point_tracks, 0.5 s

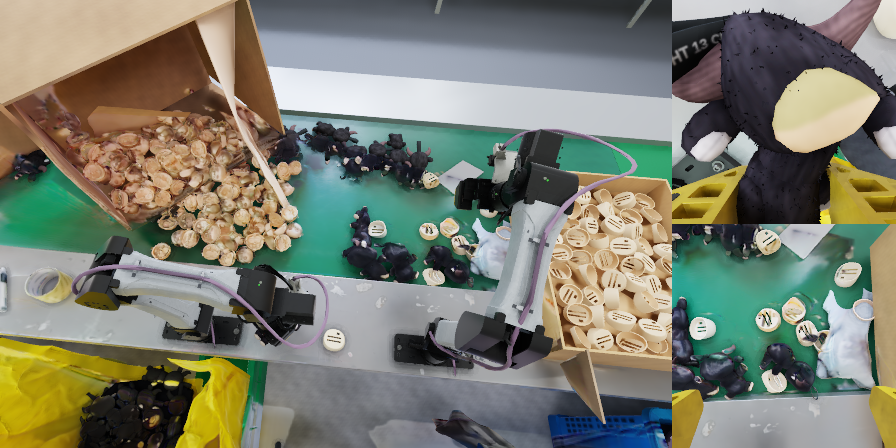R 332 -51 757, 4 2 100, 99 10 -5, 94. L -144 238 805, -3 48 87, 72 62 -32, 40. Camera 939, 2 -48 -88
0: (511.9, 195.4, 0.638)
1: (460.3, 198.2, 0.760)
2: (512.9, 203.4, 0.755)
10: (267.0, 312.5, 0.700)
11: (282.8, 335.0, 0.795)
12: (266.0, 316.7, 0.814)

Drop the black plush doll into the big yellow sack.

10: (267.4, 286.2, 0.717)
11: (278.0, 305.3, 0.819)
12: (271.8, 300.2, 0.825)
